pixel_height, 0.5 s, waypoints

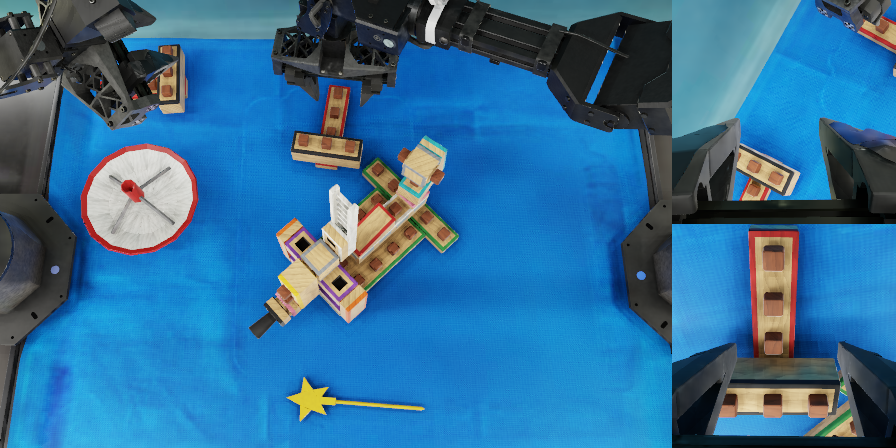R -10 707 405, 2 100 -2, 99 -2 -15, 55. L -199 538 375, 53 64 55, 48 31 -82, 43. Camera 791, -2 95 30, 100 2 0

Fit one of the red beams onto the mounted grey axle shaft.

R336096067502500501501 L159038253500500500501
